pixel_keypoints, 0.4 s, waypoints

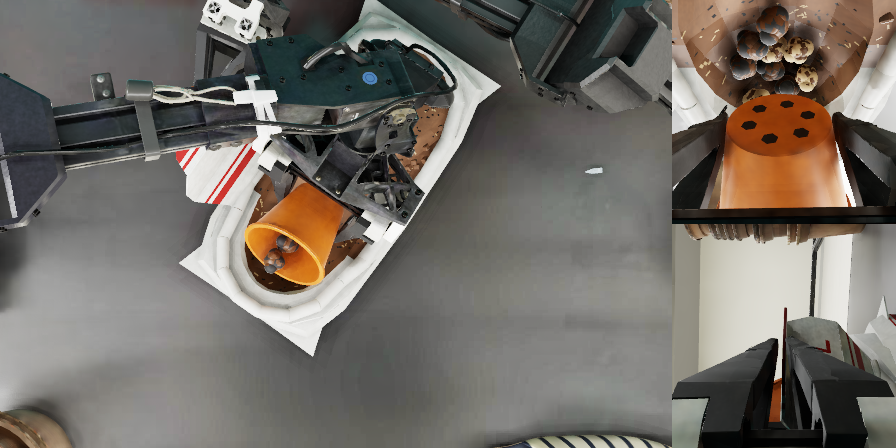R -123 -115 741, -46 89 -2, -4 0 100, 1. L -20 -14 770, -29 42 86, 82 57 0, 57. Camera 868, 0 -1 -100

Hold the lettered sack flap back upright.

R428157506370321511373325505 L519380455495494460463461460
